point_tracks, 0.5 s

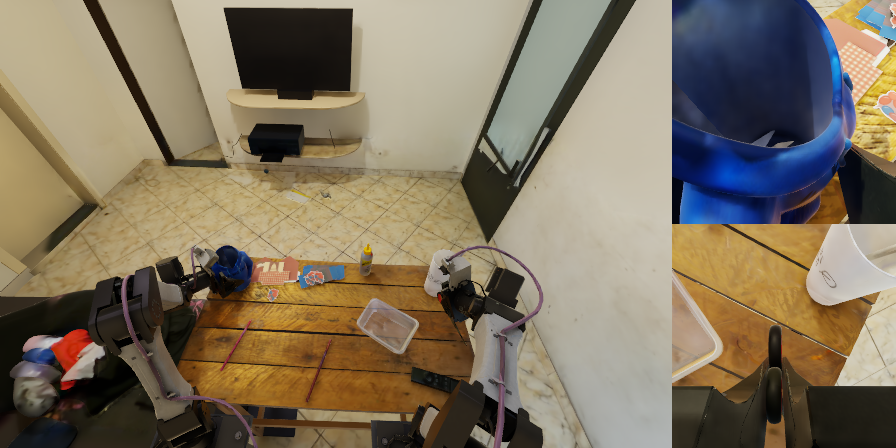R 301 213 745, -23 -7 97, 92 -35 19, 8. L -350 169 926, 71 -33 62, 68 51 -52, 83. Camera 832, 0 -71 -71
0: (477.3, 319.4, 0.629)
1: (440.8, 303.4, 0.743)
2: (449.4, 299.2, 0.748)
10: (198.0, 290.0, 0.852)
11: (241.6, 282.7, 0.899)
12: (226.9, 264.4, 0.953)

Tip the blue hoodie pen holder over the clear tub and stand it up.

0: (477.3, 319.4, 0.629)
1: (442.1, 302.8, 0.743)
2: (448.1, 299.8, 0.747)
10: (191.1, 282.8, 0.815)
11: (233.8, 271.6, 0.873)
12: (224.8, 260.4, 0.905)
